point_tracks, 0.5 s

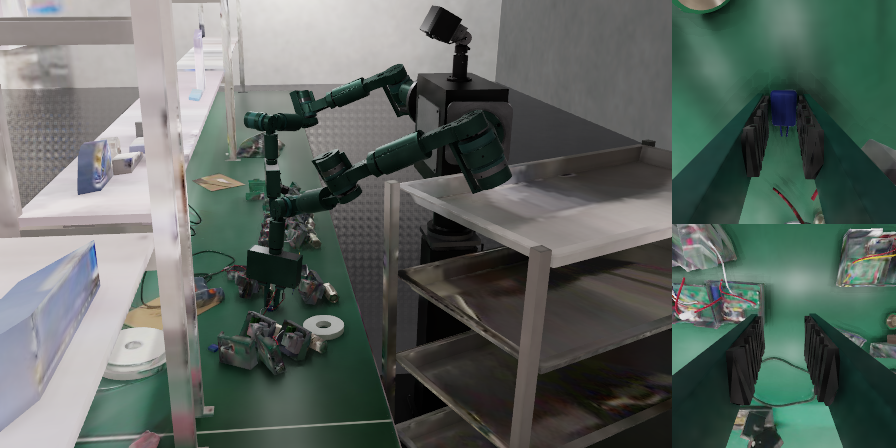R -206 -42 2182, 0 93 38, 14 37 -92, 26. L -186 231 1910, -10 92 37, 95 20 -23, 20. Camera 891, 0 -94 -34
0: (272.3, 176.6, 2.137)
1: (273.1, 208.8, 2.204)
2: (273.9, 213.8, 2.161)
10: (274.3, 266.5, 1.866)
11: (278.0, 305.4, 1.906)
12: (265.2, 302.3, 1.915)

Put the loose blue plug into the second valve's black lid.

0: (272.3, 176.7, 2.137)
1: (273.2, 208.9, 2.203)
2: (273.9, 213.8, 2.162)
10: (270.6, 256.6, 1.875)
11: (271.7, 293.7, 1.925)
12: (260.3, 290.2, 1.932)
